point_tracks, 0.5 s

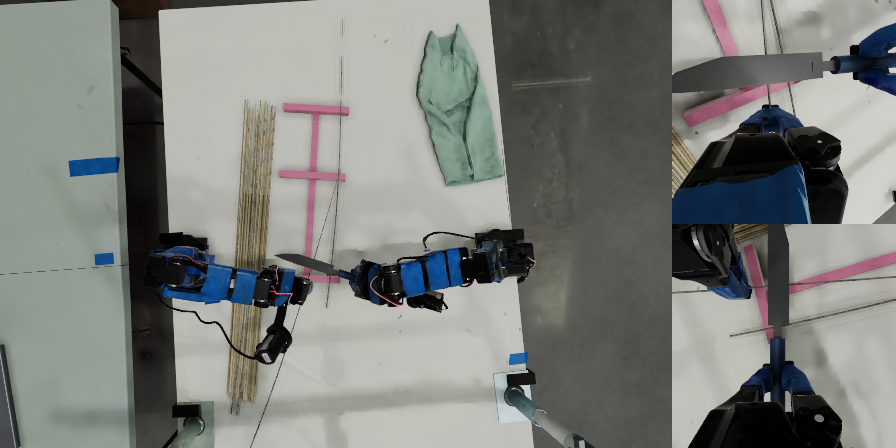R 41 100 708, -30 9 95, 30 -94 19, 15. L -49 125 721, 39 12 91, 87 28 -41, 2. Camera 809, 1 -6 -100
0: (383.2, 278.3, 0.594)
1: (354.5, 283.8, 0.705)
2: (359.6, 266.7, 0.711)
10: (279.2, 289.6, 0.611)
11: (315.9, 288.9, 0.717)
12: (306.6, 285.0, 0.726)

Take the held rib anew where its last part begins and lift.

0: (384.4, 285.8, 0.595)
1: (358.0, 286.8, 0.708)
2: (360.9, 276.9, 0.712)
10: (279.2, 289.6, 0.611)
11: (315.5, 288.8, 0.717)
12: (307.0, 285.2, 0.725)
